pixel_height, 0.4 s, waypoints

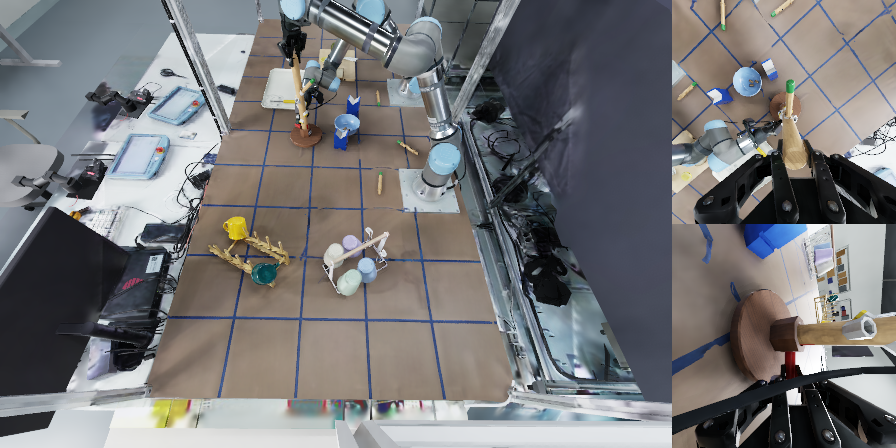R -170 964 1159, -24 46 -85, -31 -87 -38, 18. L -153 630 1123, 0 100 -1, -65 -1 -76, 35. Camera 1015, 2 87 49, 100 -3 0

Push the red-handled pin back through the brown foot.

R299123050499499499520 L295062384500500500465
